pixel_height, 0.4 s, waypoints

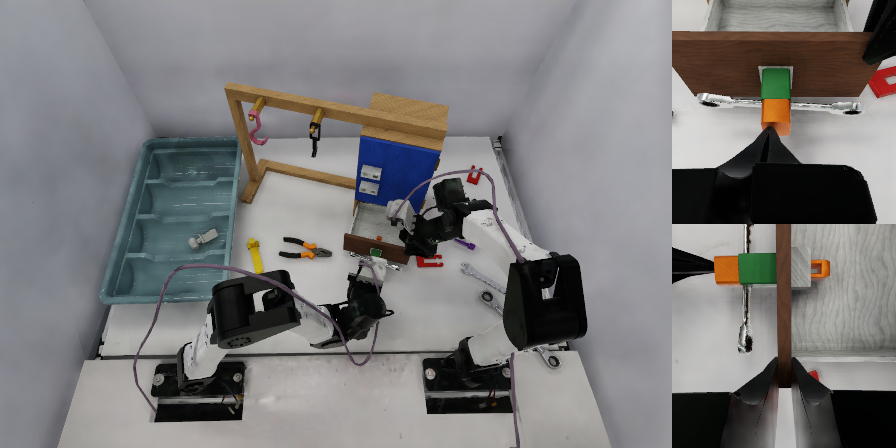R 189 852 456, -61 78 16, 26 0 97, 10. L 95 884 412, 25 18 95, 97 0 -25, 0. Camera 942, 1 85 53, 100 -1 0

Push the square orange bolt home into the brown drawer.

R407250091500500500490 L367282064500501499500
